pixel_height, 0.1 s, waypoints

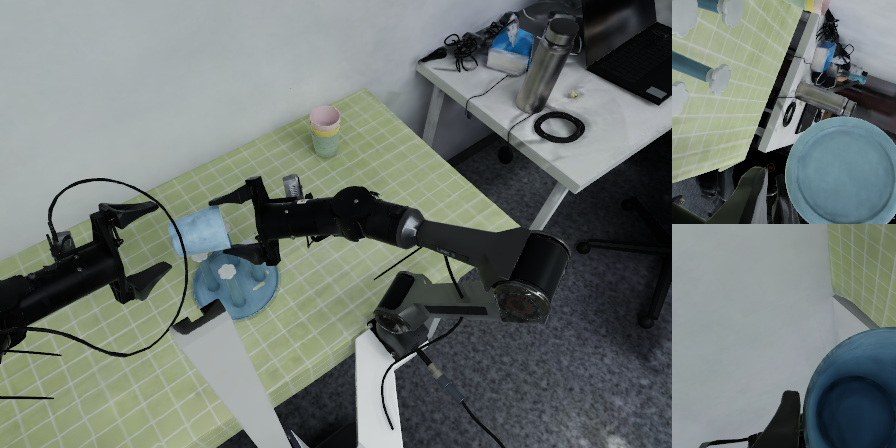R -177 603 420, -94 31 11, 19 79 -59, 75. L -278 579 381, 58 34 74, -2 -90 43, 100. Camera 878, 0 82 58, 100 0 0

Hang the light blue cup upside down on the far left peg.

R224219291492507504488 L165229301502498500500
